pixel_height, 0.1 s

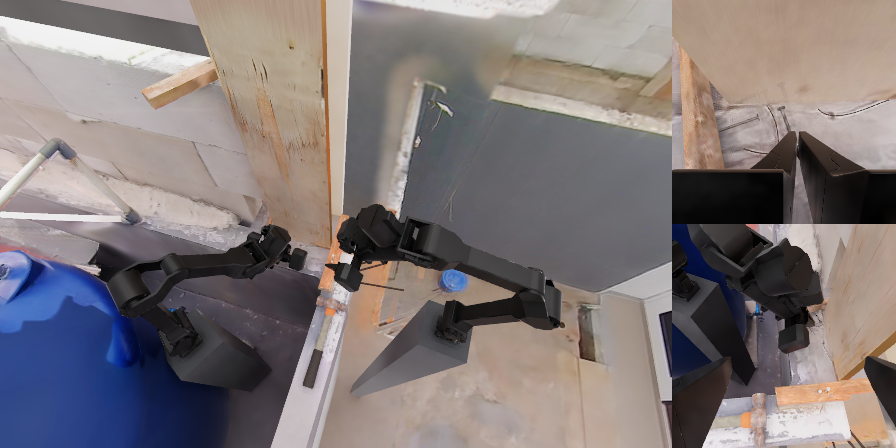R 7 689 320, -70 65 28, 36 -1 93, 86. L -158 933 444, 23 74 63, 93 2 -36, 1. Camera 975, 1 87 49, 100 -1 0

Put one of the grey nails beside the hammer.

L285246043500500500499
